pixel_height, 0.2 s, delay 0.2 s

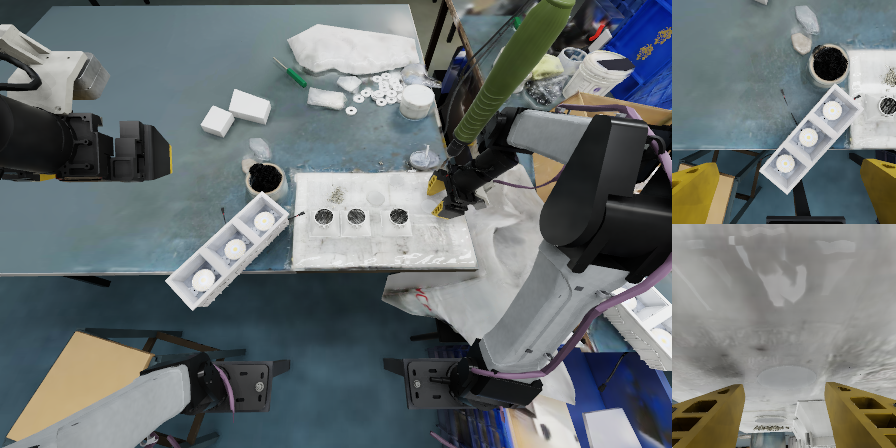R 244 538 328, -42 91 -3, 3 -2 -100, 53. L -276 254 213, -2 89 46, 100 1 3, 94. Camera 556, 0 90 44, 100 0 0

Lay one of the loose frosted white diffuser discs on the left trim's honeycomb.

R433201026501502502501 L120163302
